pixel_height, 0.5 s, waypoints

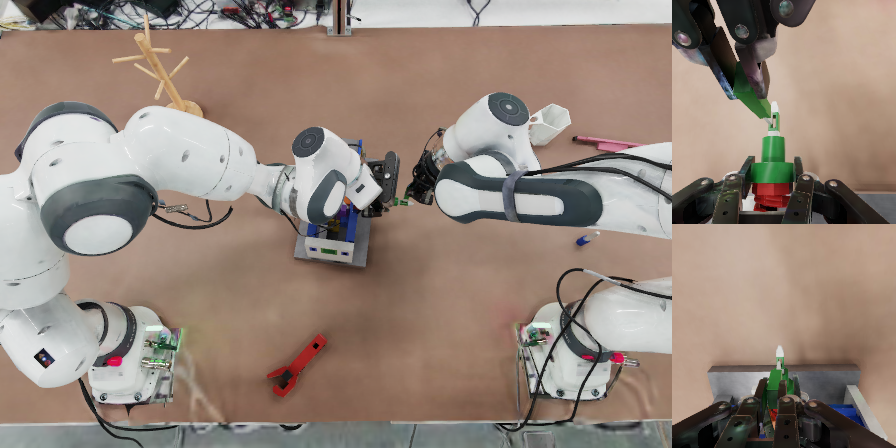R 177 861 399, -26 96 5, -14 1 -99, 12. L 122 941 405, 52 85 4, -16 14 -98, 40. Camera 1039, 0 94 34, 100 0 0

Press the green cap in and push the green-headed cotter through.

R412191173500500500488 L374200086501498504461
